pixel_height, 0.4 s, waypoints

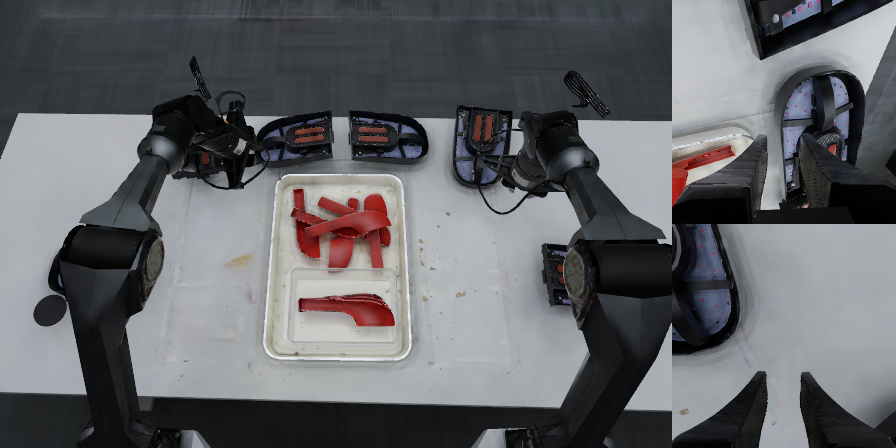R 332 772 442, 19 97 15, 90 -11 -42, 24. L -167 770 518, 33 90 30, -1 -31 95, 24. Camera 856, -1 90 43, 100 2 0

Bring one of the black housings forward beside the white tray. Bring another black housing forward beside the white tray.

R506180085497470500501 L274153082496502491501
